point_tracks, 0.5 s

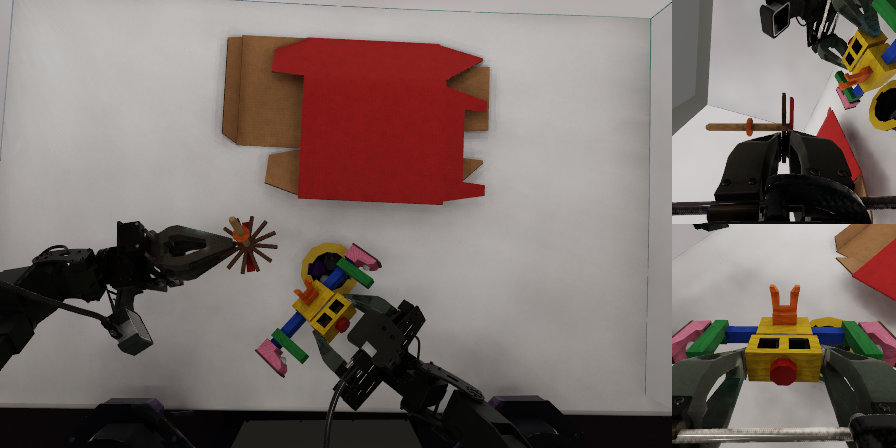R 3 136 693, -67 -36 65, 65 -71 27, 59. L -140 28 620, 99 -17 3, 3 37 93, 4. Camera 854, 1 -7 -100
0: (403.4, 368.6, 0.615)
1: (319.8, 343.0, 0.683)
2: (356.3, 299.9, 0.704)
10: (128.4, 262.4, 0.616)
11: (226.6, 249.1, 0.631)
12: (222.0, 243.0, 0.609)

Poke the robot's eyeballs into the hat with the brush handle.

0: (386.3, 384.6, 0.588)
1: (324.4, 345.7, 0.680)
2: (346.3, 328.8, 0.692)
10: (128.0, 262.8, 0.614)
11: (225.7, 245.7, 0.628)
12: (222.4, 245.3, 0.608)
